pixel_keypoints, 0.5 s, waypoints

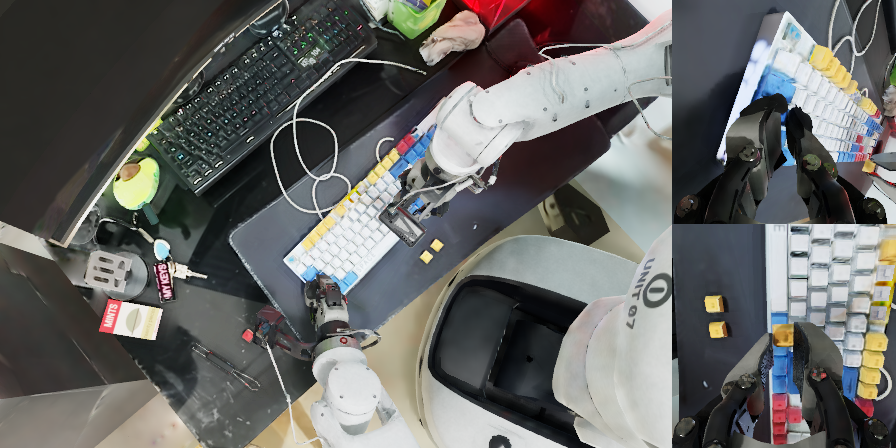R 121 -20 1070, -30 49 82, -73 -67 13, 14. L -23 97 1081, -17 -64 75, 18 -77 -61, 0. Camera 1120, 0 -20 -98

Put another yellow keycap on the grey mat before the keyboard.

R645455544616516541607505539
